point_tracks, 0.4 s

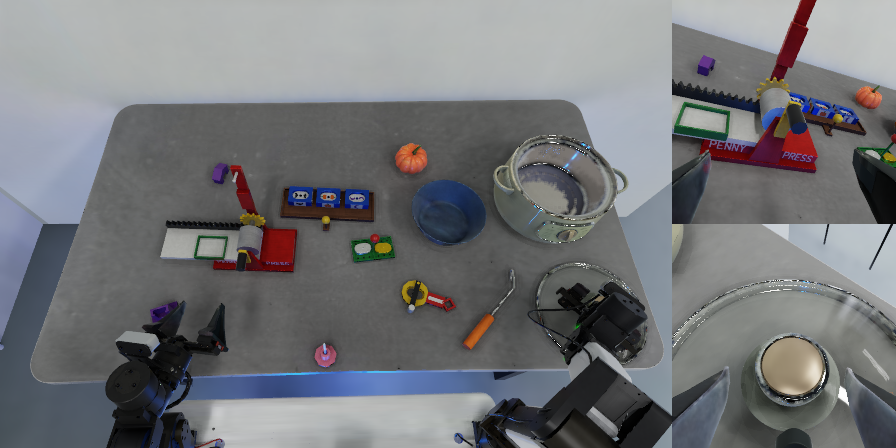R 558 178 873, 57 -15 81, 67 66 -35, 69. L -251 159 765, 26 -72 64, 91 -3 -41, 88. Camera 914, 0 -47 -88
0: (595.3, 327.7, 0.776)
1: (580.2, 292.7, 0.889)
2: (617.6, 323.5, 0.858)
10: (167.2, 370.3, 0.689)
11: (224.4, 310.8, 0.743)
12: (179.1, 307.5, 0.787)

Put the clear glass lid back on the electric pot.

0: (595.1, 326.0, 0.787)
1: (581.0, 291.7, 0.900)
2: (618.0, 322.8, 0.868)
10: (167.2, 370.3, 0.688)
11: (224.4, 310.8, 0.743)
12: (179.1, 307.5, 0.787)
